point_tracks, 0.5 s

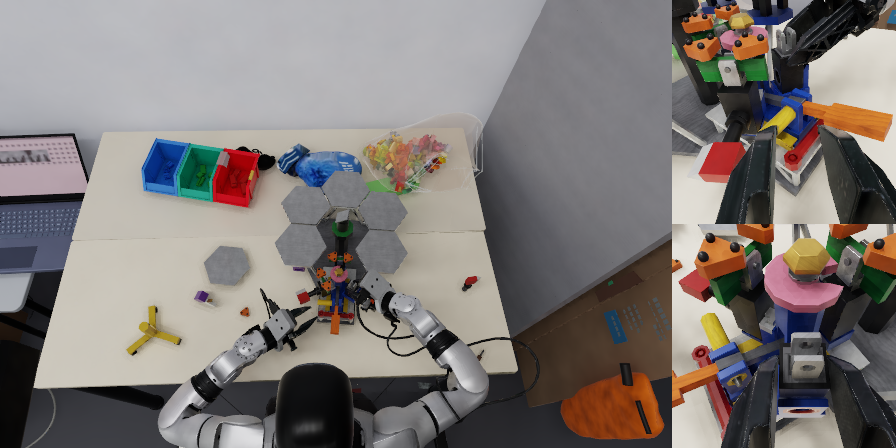R 43 155 1045, -72 -21 66, 56 -73 39, 26. L -61 212 1003, 79 -37 49, 56 76 -32, 23. Camera 1102, 1 -47 -88
0: (393.6, 303.7, 0.967)
1: (348.6, 294.9, 1.036)
2: (358.8, 280.2, 1.054)
10: (265.7, 340.0, 0.944)
11: (315.2, 322.0, 0.996)
12: (305.2, 306.7, 1.010)

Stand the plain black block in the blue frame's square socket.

0: (393.5, 303.7, 0.967)
1: (347.1, 297.3, 1.035)
2: (360.8, 277.8, 1.059)
10: (265.6, 340.0, 0.944)
11: (315.2, 322.0, 0.996)
12: (305.2, 306.7, 1.010)
